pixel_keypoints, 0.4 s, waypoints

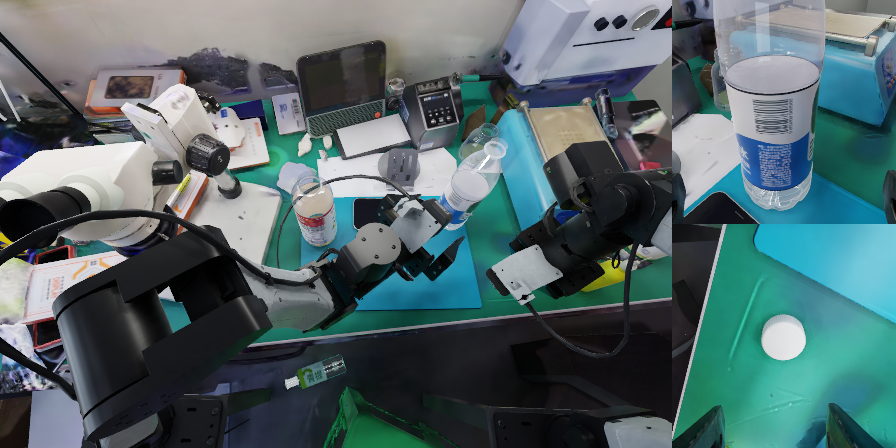R 316 77 535, 3 42 91, -48 -79 38, 50. L 167 -7 549, 78 -47 42, 62 71 -34, 98. Camera 596, -1 -42 -91

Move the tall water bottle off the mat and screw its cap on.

R725537527698602522665548521 L549548508625533508574457508
